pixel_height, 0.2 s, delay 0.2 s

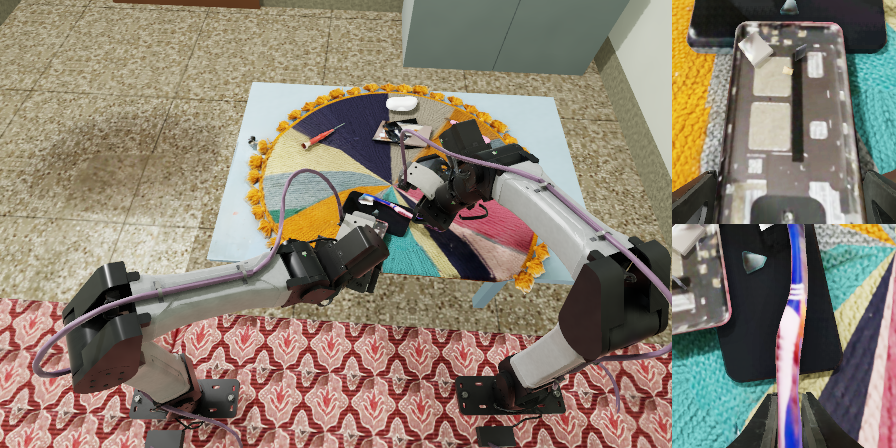R 171 702 441, -39 90 18, 55 7 83, 11. L 36 709 351, 28 76 58, 92 -4 -38, 74. Camera 741, 0 86 52, 100 0 0

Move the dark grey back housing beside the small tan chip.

R419216039500500500489 L347265020494501507490
